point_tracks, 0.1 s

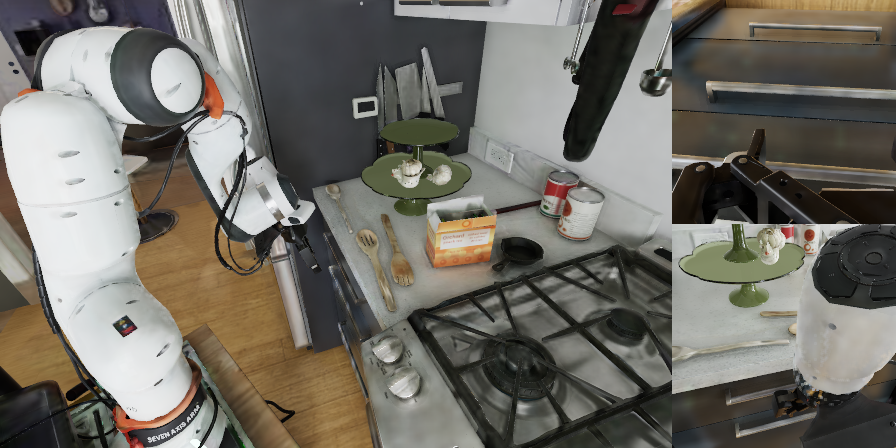R -60 114 994, 41 76 51, -26 -44 86, 89. Camera 584, -11 -82 -56
0: (295.6, 232.5, 0.932)
1: (319.3, 274.3, 0.947)
2: (311.2, 253.8, 1.041)

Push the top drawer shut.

done
